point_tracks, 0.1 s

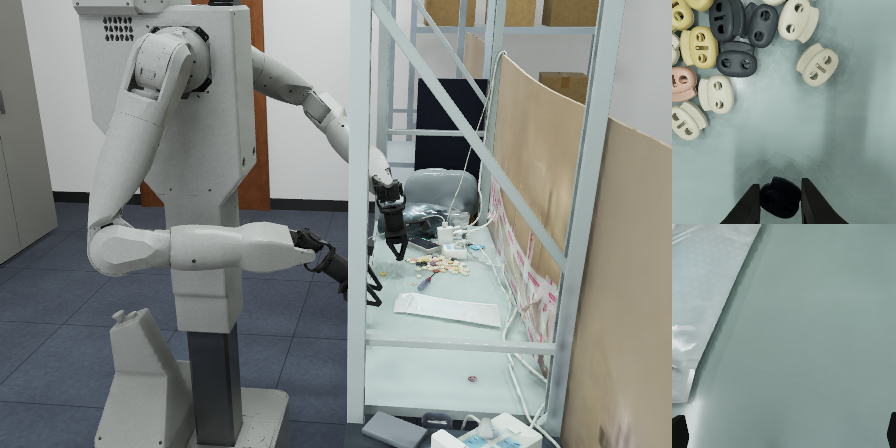R 101 172 1535, 82 56 11, -10 34 -94, 89. L 193 96 1904, 18 93 33, -8 35 -94, 19. Base. Camera 782, 0 -94 -34
0: (336.7, 267.3, 1.521)
1: (377.8, 284.6, 1.586)
2: (376.3, 304.3, 1.484)
10: (393.9, 218.9, 1.864)
11: (399.8, 258.2, 1.886)
12: (399.5, 253.1, 1.922)
base: (0.000, 0.000, 0.000)

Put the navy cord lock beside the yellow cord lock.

0: (336.7, 267.3, 1.521)
1: (377.8, 284.6, 1.586)
2: (376.2, 304.3, 1.484)
10: (390.0, 219.8, 1.861)
11: (395.7, 258.4, 1.887)
12: (396.0, 255.3, 1.911)
